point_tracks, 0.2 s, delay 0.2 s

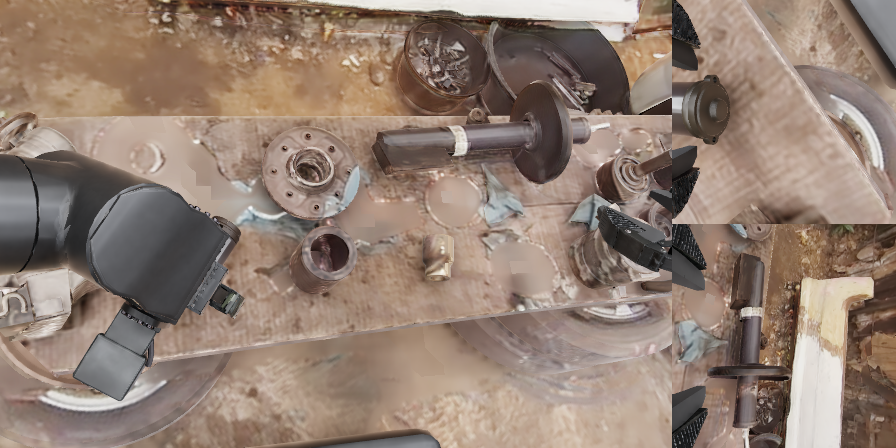R 354 -34 671, -44 -53 73, 90 -23 37, 82. L -185 73 687, -20 17 97, -85 -51 -9, 67. Camera 713, 27 -37 -89
0: (712.1, 250.6, 0.583)
1: (591.1, 205.4, 0.652)
2: (648.8, 187.7, 0.690)
10: (183.2, 274.6, 0.571)
11: (160.3, 264.3, 0.683)
12: (220.6, 298.8, 0.691)

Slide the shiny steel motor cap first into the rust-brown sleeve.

10: (183.7, 276.0, 0.580)
11: (162.4, 266.4, 0.692)
12: (219.4, 299.0, 0.699)
